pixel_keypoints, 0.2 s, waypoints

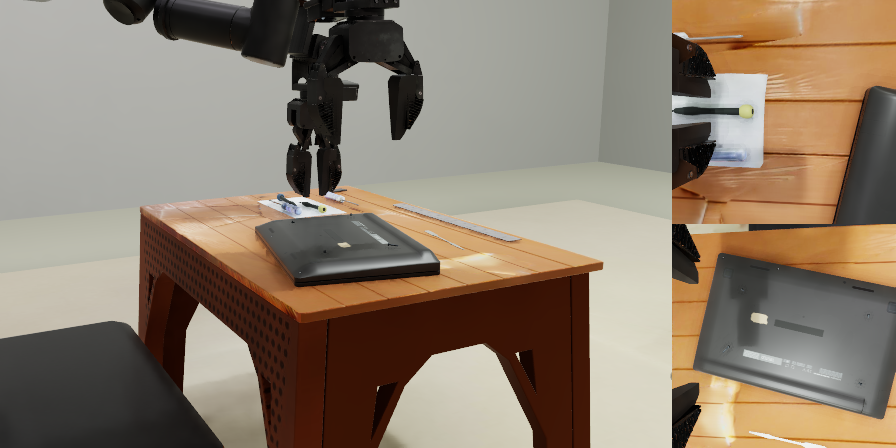R 40 -98 1012, 1 98 22, 88 -12 46, 82. L -39 -63 1394, 0 97 22, -88 11 -47, 23. Camera 284, -1 -98 -22

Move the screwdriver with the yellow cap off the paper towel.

R530249500496393500563385500 L477353501466454500490450502
